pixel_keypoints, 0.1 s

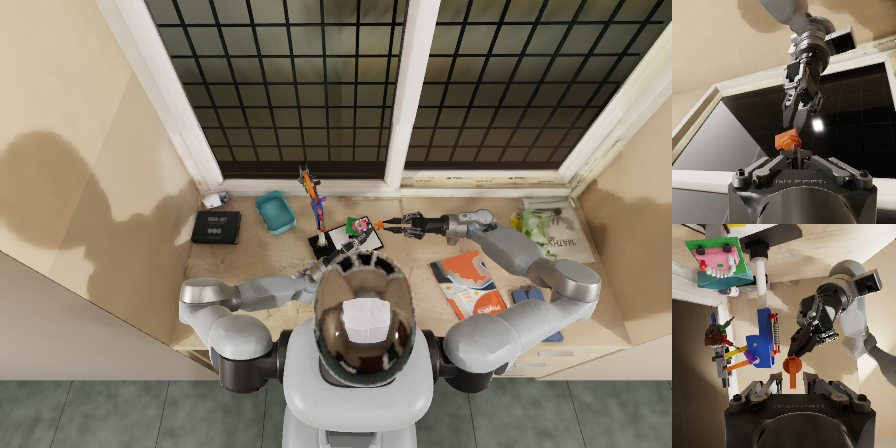R 162 5 1213, -100 0 4, -3 80 -60, 24. L 117 17 1225, 74 -66 -13, 27 12 96, 7. Camera 1309, -2 -50 -86

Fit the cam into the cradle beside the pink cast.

R585502501547496498548510503 L508544500536509496535507504
